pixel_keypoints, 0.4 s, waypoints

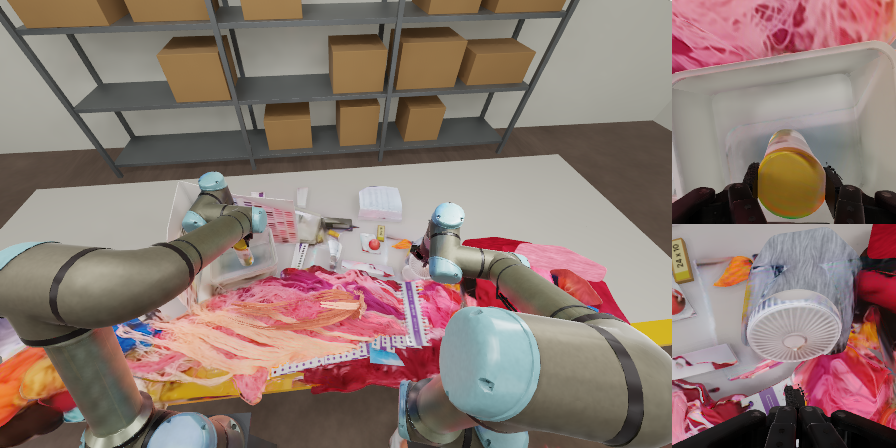R 313 138 970, 9 51 86, 91 31 -28, 1. L -369 76 1065, 1 66 75, -99 11 -9, 53. Camera 1033, 0 -66 -75

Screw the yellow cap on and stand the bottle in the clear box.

R596537500587558499591559502 L398504514402535515410533511
